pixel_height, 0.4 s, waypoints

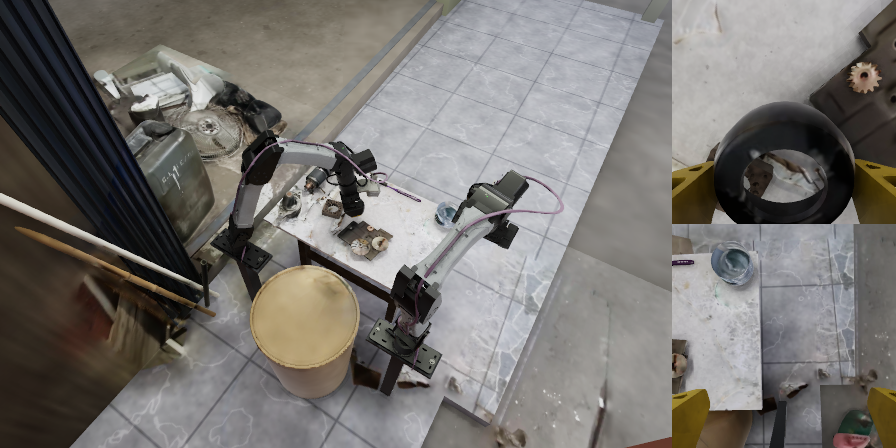R 383 851 607, 25 88 39, 84 1 -55, 94. L 61 1080 872, 20 98 3, 17 0 -99, 72. Camera 1172, 0 81 59, 100 0 0

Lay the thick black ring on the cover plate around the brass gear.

L372219077499545503486
